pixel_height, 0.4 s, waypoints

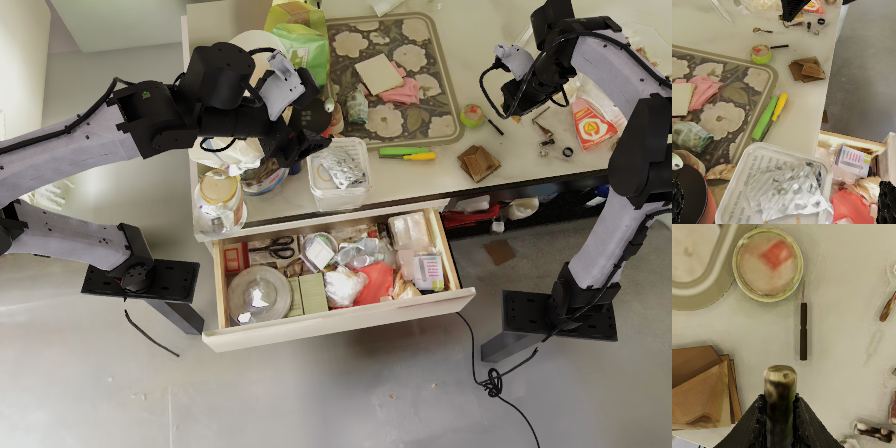R 371 800 623, -12 97 19, 85 0 53, 13. L -24 626 461, 79 51 34, 39 1 -92, 89. Camera 1340, 2 91 41, 100 -2 0

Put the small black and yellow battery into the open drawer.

R475153534501464502494 L313117723501500497501
